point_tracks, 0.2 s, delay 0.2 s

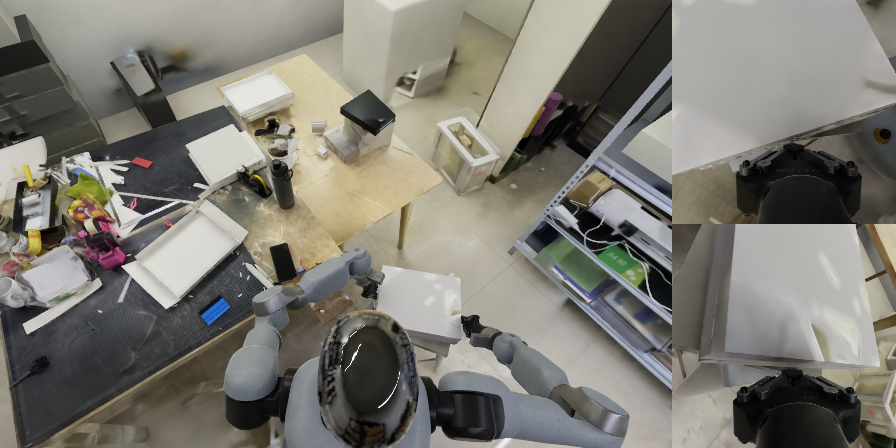R 495 376 1420, -24 -13 96, 16 -98 -10, 0. L 167 314 1457, 32 60 73, -47 77 -43, 0. Camera 1283, 0 -55 -84
0: (475.7, 328.6, 1.305)
1: (456.8, 318.5, 1.421)
2: (457.7, 313.8, 1.419)
10: (368.7, 285.4, 1.369)
11: (374.9, 301.0, 1.453)
12: (377.0, 296.9, 1.461)

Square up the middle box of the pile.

0: (470.9, 327.5, 1.304)
1: (451.0, 317.3, 1.418)
2: (452.0, 312.6, 1.416)
10: (373.4, 286.2, 1.358)
11: (380.5, 302.1, 1.439)
12: (382.6, 298.0, 1.447)
